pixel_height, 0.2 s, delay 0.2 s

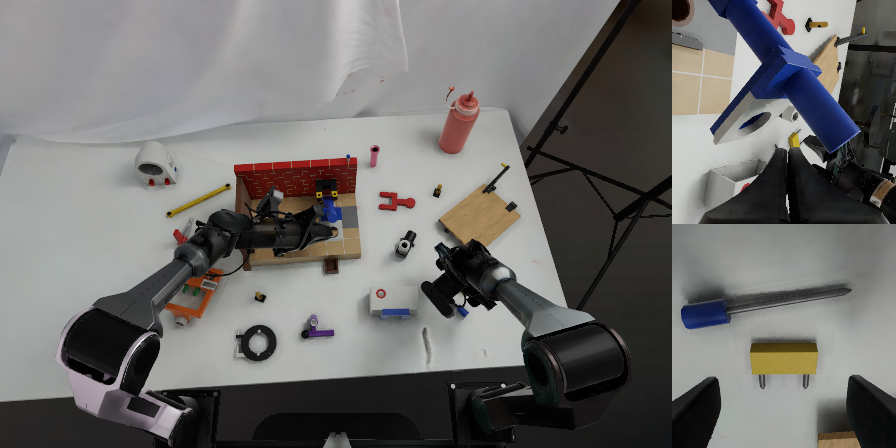R 272 881 271, 21 97 15, -57 0 82, 73. L -28 763 339, 77 58 26, 55 -81 19, 0. Camera 940, -1 91 42, 100 1 0

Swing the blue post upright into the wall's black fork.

R462281059500500500501 L331226172501500500500
